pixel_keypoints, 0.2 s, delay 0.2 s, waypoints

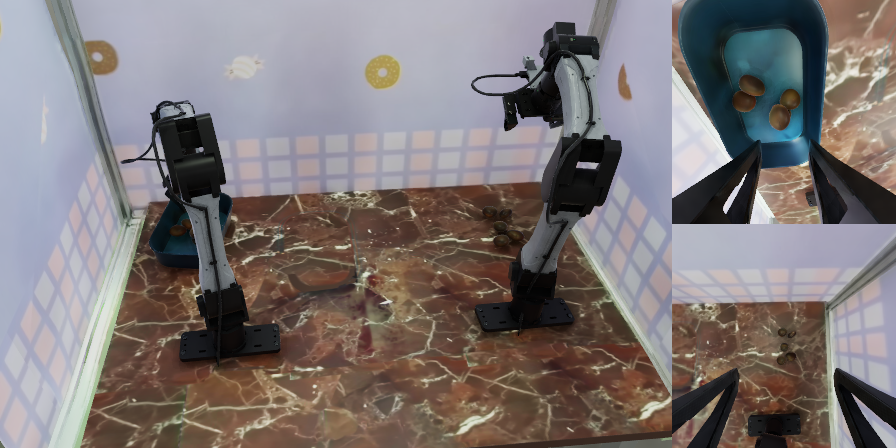R 421 -218 1252, -4 37 93, 100 -6 6, 98. L -330 -39 1350, 2 76 65, 98 10 -14, 51. Camera 944, 0 -77 -63

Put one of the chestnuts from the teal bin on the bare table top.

L351423513372488509347483510
